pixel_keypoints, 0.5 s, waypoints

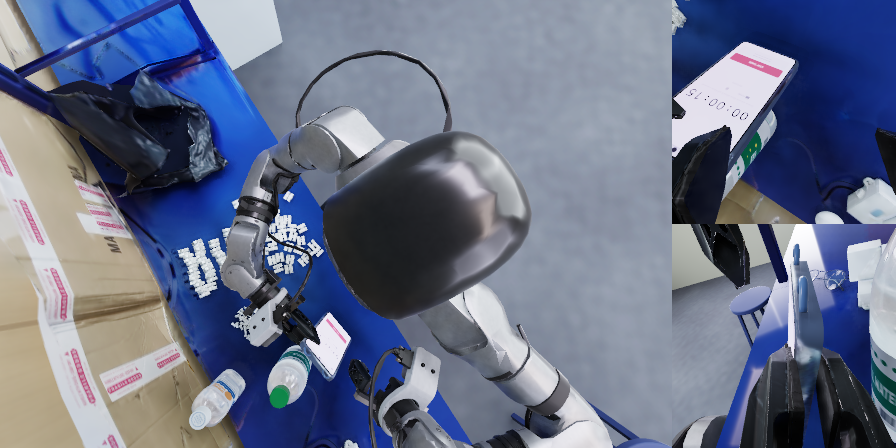R -42 207 560, 69 72 6, -72 66 22, 10. L 63 254 534, -26 -8 96, 78 57 26, 80. Camera 732, 0 -15 -99

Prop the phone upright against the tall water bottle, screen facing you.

R425603498476670505468680500 L579815502563743506514720483
